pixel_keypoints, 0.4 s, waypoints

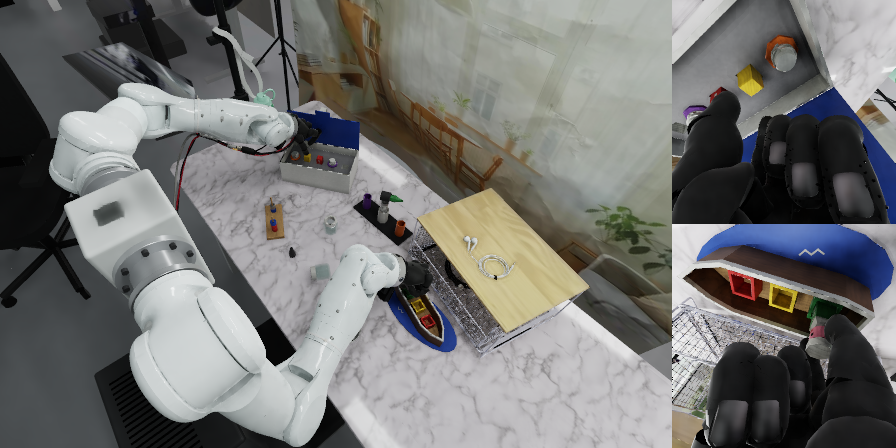R 207 164 994, 0 30 95, -100 2 -1, 16, tips 6 -128 191, 19 -145 184, 11 -119 114, 15 -111 103, 21 -115 96. L -100 -263 1249, 14 63 77, 26 -77 58, 33, tips -31 135 201, -23 167 201, -11 118 119, -7 114 105, 2 117 92. Camera 964, 0 -60 -80

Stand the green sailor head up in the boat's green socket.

R585579505578590505571590505t500500500i500500500r500500500 L464342500474378502469396498t500500500i500500500l500500500
